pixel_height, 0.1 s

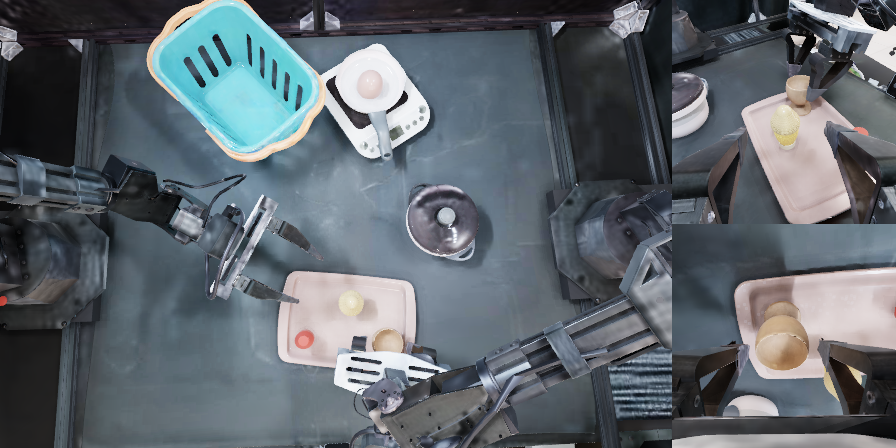R 86 680 -51, 5 97 25, -99 0 17, 60. L -39 626 49, 87 18 -45, -46 3 -89, 64. Camera 739, 1 98 20, 100 -1 0

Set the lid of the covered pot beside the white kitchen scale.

R388345058500500499501 L304277113500500500501
